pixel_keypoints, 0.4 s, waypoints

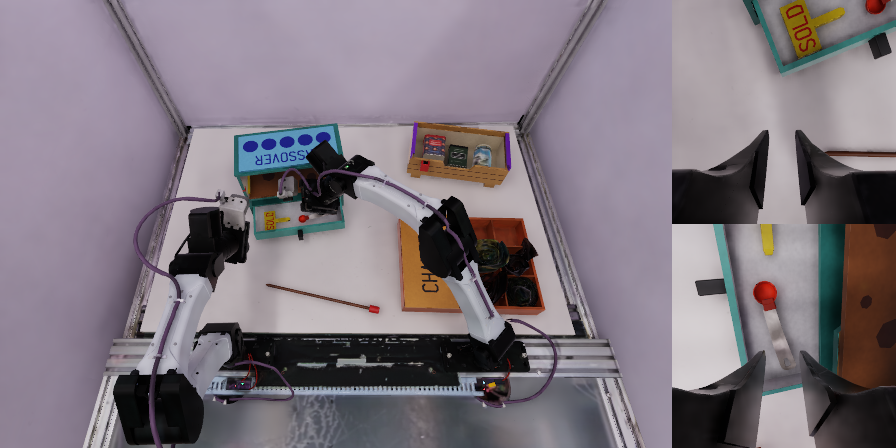R -46 -48 1012, -51 28 82, -8 -96 28, 34. L -240 54 935, 15 -26 95, 98 19 -10, 26. Camera 954, -2 -49 -87

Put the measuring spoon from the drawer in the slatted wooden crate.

R499450506478488504476465501 L386554495419535493401527497
